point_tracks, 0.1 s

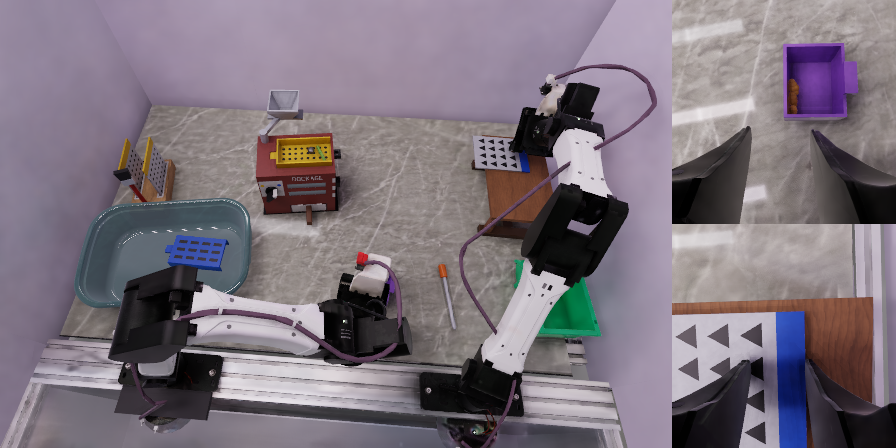R 459 -192 946, 4 -26 96, 99 14 0, 39. L 54 148 786, 20 -44 88, 97 22 -11, 40. Camera 849, 1 -50 -87
0: (545.7, 149.8, 0.830)
1: (510.0, 144.5, 0.946)
2: (533.7, 147.8, 0.946)
10: (353.2, 337.1, 0.681)
11: (376.8, 299.8, 0.782)
12: (348.3, 292.9, 0.789)

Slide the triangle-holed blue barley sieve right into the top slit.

0: (543.4, 152.0, 0.824)
1: (506.1, 148.3, 0.940)
2: (529.7, 152.4, 0.942)
10: (353.1, 337.1, 0.681)
11: (376.8, 299.8, 0.783)
12: (348.2, 292.8, 0.789)
